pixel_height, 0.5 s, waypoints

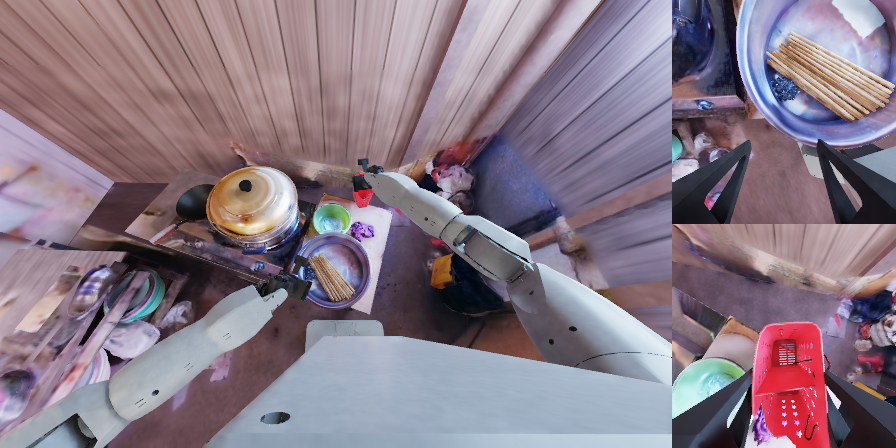R 126 722 603, -12 85 51, 98 1 21, 63. L -146 743 137, 9 96 25, 92 2 -39, 77. Base. Head 0 62. Camera 905, 0 88 47, 100 0 0

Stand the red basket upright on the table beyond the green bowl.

R361193113497500498494 L300281150497521504499 B500500500 E500500
